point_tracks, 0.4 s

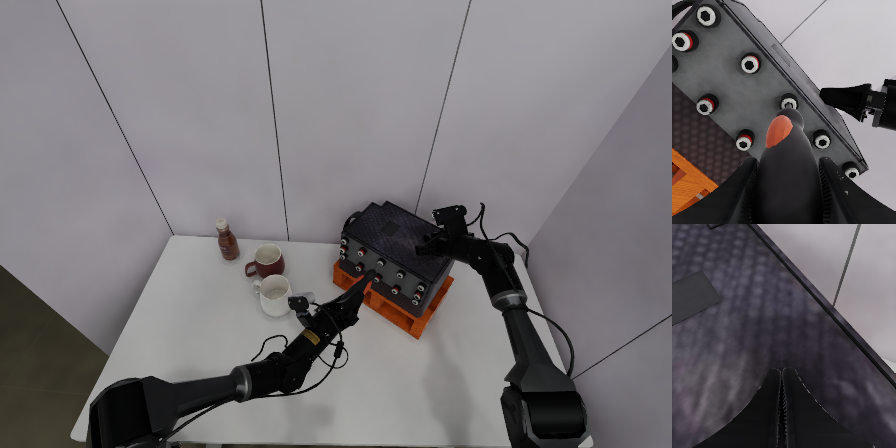R 231 36 842, -28 -11 95, 94 -22 25, 0. L 38 162 755, 63 -53 57, 55 -21 -81, 32. Camera 901, 3 -68 -74
0: (459.0, 247.0, 0.728)
1: (425.3, 239.5, 0.839)
2: (432.3, 237.7, 0.845)
10: (317.6, 334.8, 0.686)
11: (360.2, 295.9, 0.734)
12: (346.3, 296.9, 0.776)

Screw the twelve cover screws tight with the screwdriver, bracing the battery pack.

0: (458.1, 248.0, 0.733)
1: (424.6, 241.8, 0.845)
2: (431.6, 240.0, 0.850)
10: (321.6, 336.1, 0.682)
11: (357.1, 298.4, 0.753)
12: (349.8, 293.1, 0.758)
